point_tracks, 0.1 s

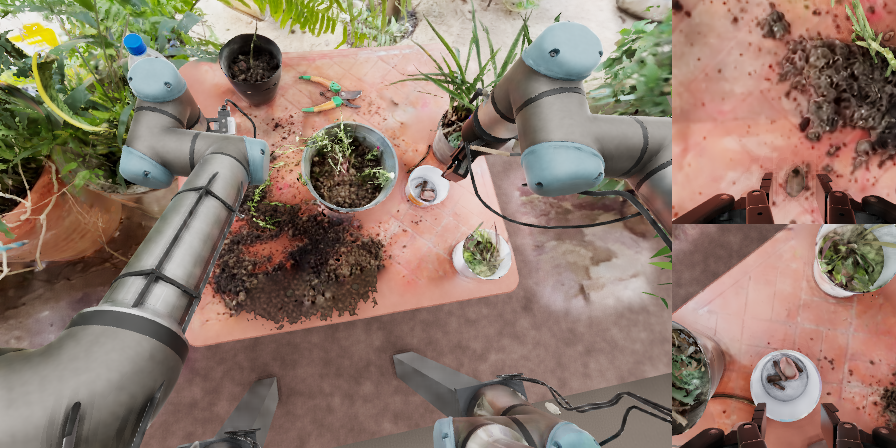R 246 -123 665, -8 26 96, -48 84 -26, 48. L -306 -149 787, -8 25 96, 13 96 -24, 39. Camera 773, 8 -25 -96
0: (482.1, 135.7, 0.550)
1: (458.1, 153.1, 0.674)
2: (446.0, 178.5, 0.656)
10: (197.4, 140.2, 0.672)
11: (214.2, 175.4, 0.780)
12: (213.3, 153.8, 0.794)

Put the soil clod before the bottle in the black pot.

0: (482.1, 135.7, 0.550)
1: (458.1, 153.1, 0.674)
2: (445.9, 178.5, 0.656)
10: (198.7, 143.2, 0.682)
11: (214.4, 177.7, 0.791)
12: (214.9, 156.0, 0.806)
